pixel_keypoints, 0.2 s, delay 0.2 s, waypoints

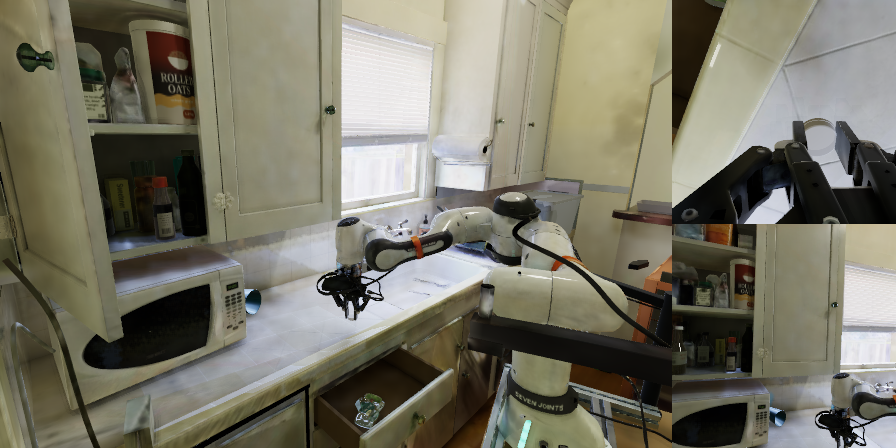R 52 309 1192, 4 93 37, -93 -10 36, 28. Camera 632, 0 -97 -24

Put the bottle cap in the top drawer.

R529598445535646451529645444
